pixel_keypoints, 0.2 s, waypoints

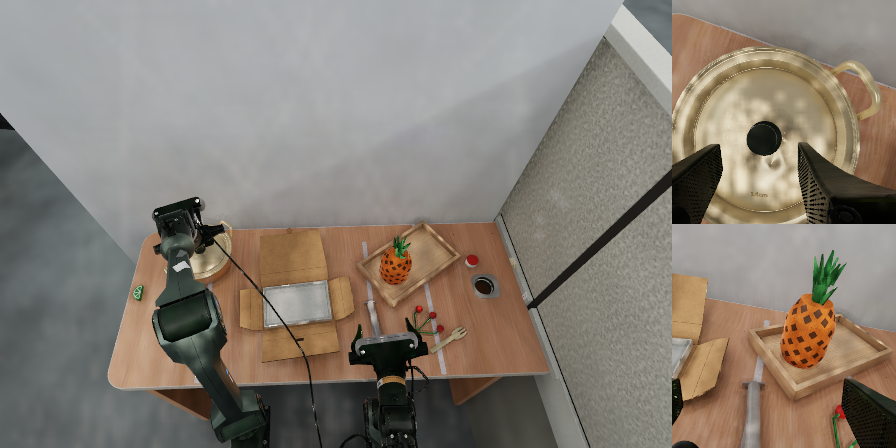R 109 235 887, -2 -57 82, 98 -16 -8, 100. L -367 52 1019, -15 22 96, 92 -32 22, 49. Camera 1001, 0 -56 -83

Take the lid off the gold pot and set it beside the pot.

R555723500 L353520518376525517348539515
